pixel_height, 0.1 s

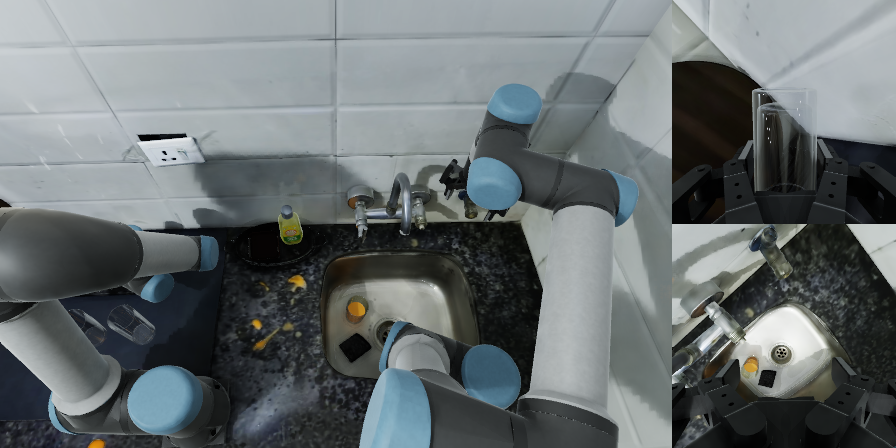R 284 731 488, 2 100 1, 79 -1 -61, 85. L -664 928 504, -87 12 47, 43 64 63, 51. Camera 1042, 0 86 52, 100 0 0

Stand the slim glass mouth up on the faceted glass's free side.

L065246132445512519484
